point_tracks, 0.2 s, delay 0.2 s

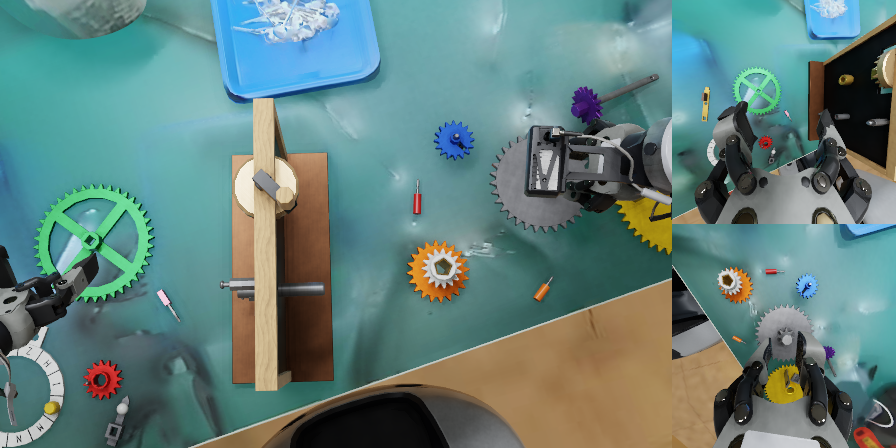R 256 -62 801, -44 2 90, 8 -99 7, 33. L -296 44 718, 17 -49 86, 97 -8 -24, 85. Camera 946, 0 -18 -98
0: (643.3, 159.8, 0.694)
1: (554.8, 193.3, 0.800)
2: (557.5, 148.2, 0.803)
10: (-19.6, 338.6, 0.615)
11: (96.3, 263.1, 0.706)
12: (8.2, 269.2, 0.731)

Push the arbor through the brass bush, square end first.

0: (650.6, 148.3, 0.702)
1: (566.0, 188.8, 0.808)
2: (570.6, 145.9, 0.816)
10: (-19.7, 338.6, 0.615)
11: (96.4, 263.1, 0.705)
12: (8.0, 269.1, 0.731)
